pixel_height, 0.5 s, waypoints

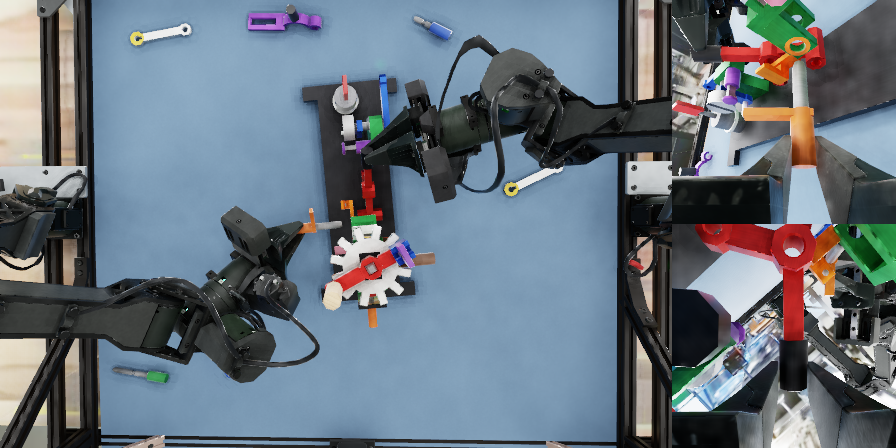R 33 577 83, -95 20 -25, 6 -65 -76, 16. L -78 617 -24, 63 50 59, 6 73 -68, 14. Camera 697, -3 100 -2, 100 3 0

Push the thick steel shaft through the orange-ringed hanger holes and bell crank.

R371155118496500500484 L295232080500500500486
